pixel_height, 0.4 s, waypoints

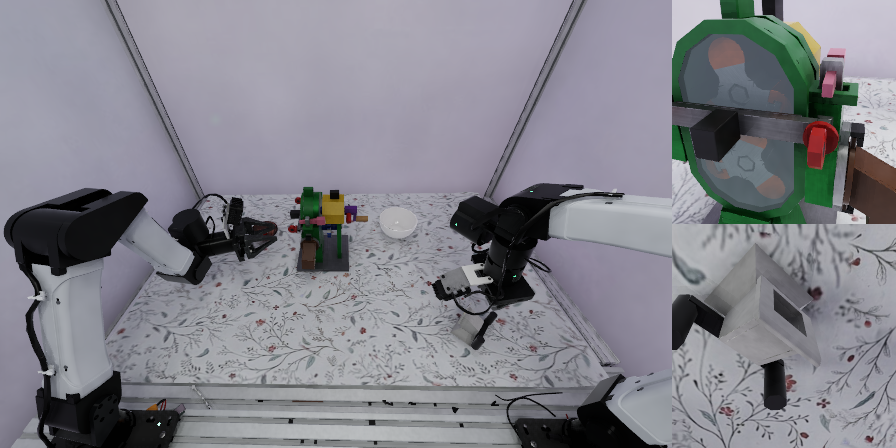R 315 471 289, 21 98 4, -5 -3 100, 42. L -177 452 472, 96 0 26, 26 0 -96, 45. Camera 598, -1 67 74, 100 2 0

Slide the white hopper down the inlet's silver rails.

R497298128496502495501 L271233146501500501501
